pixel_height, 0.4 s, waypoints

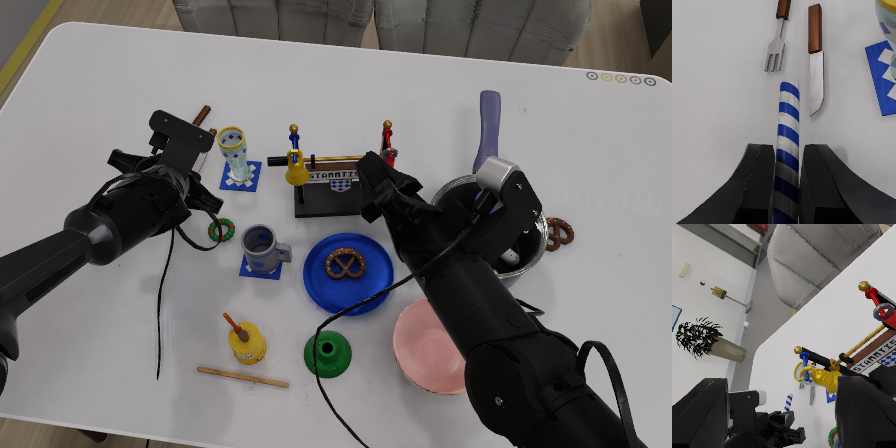R 52 405 275, -36 24 90, 55 84 -1, 50. L -243 608 430, -21 72 66, 86 46 -23, 11. Camera 698, 0 87 50, 100 0 0

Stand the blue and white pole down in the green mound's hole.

R390185293500500500499 L200189117489547531489
